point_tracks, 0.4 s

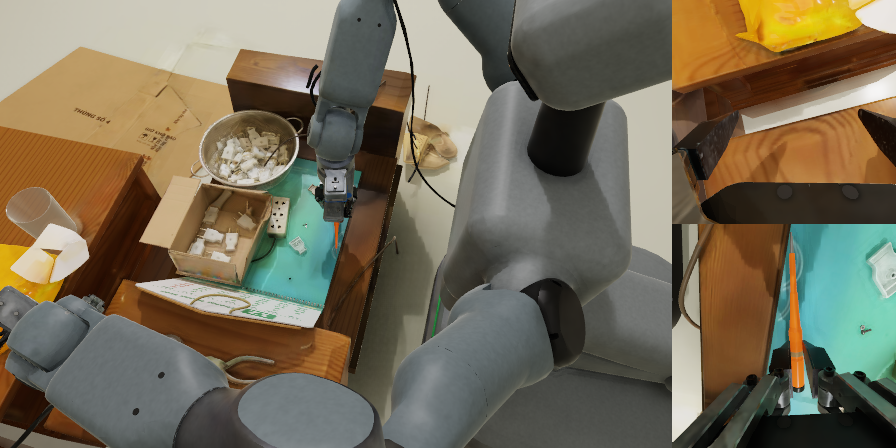R 1 -14 1123, 1 50 86, -100 -1 1, 12. L -444 186 776, -48 19 86, 49 -75 44, 101. Camera 1008, 0 -50 -87
0: (336.3, 189.4, 1.019)
1: (343.4, 218.2, 1.123)
2: (329.7, 218.0, 1.123)
10: (63.3, 339.4, 0.673)
11: (91.0, 307.1, 0.803)
12: (36.0, 371.0, 0.750)

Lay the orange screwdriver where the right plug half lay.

0: (328.0, 190.3, 1.026)
1: (333.1, 218.6, 1.130)
2: (324.7, 218.5, 1.131)
